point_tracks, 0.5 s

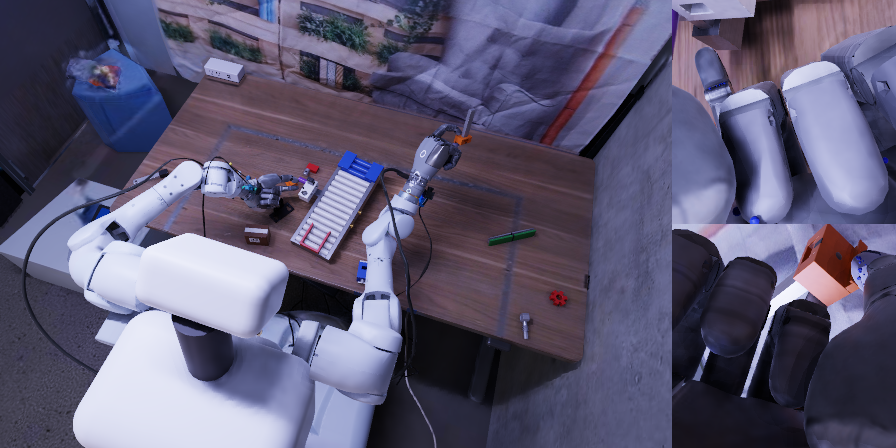R 333 -233 1245, 88 -32 36, -4 70 71, 21, tips -48 -149 238, -46 -179 238, -19 -135 144, 4 -133 146, 21 -137 140. L -123 -121 1384, 99 4 11, -11 52 85, 23, tips -79 149 215, -79 181 216, -35 142 114, -14 142 110, 7 145 107. Camera 1221, 0 -51 -86
0: (422.0, 150.6, 1.201)
1: (459.0, 133.0, 1.230)
2: (455.6, 145.4, 1.259)
3: (-0.048, -0.149, 0.238)
4: (-0.046, -0.179, 0.238)
5: (-0.019, -0.135, 0.144)
6: (0.004, -0.133, 0.146)
7: (0.021, -0.137, 0.140)
10: (256.2, 182.6, 1.371)
11: (295.7, 188.7, 1.402)
12: (296.2, 180.3, 1.366)
13: (-0.079, 0.149, 0.215)
14: (-0.079, 0.181, 0.216)
15: (-0.035, 0.142, 0.114)
16: (-0.014, 0.142, 0.110)
17: (0.007, 0.145, 0.107)

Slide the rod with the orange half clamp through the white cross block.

0: (403.0, 150.9, 1.221)
1: (436.7, 128.3, 1.247)
2: (437.2, 134.5, 1.260)
10: (256.2, 182.6, 1.371)
11: (295.6, 189.0, 1.403)
12: (296.2, 180.1, 1.365)
13: (-0.079, 0.150, 0.215)
14: (-0.078, 0.181, 0.216)
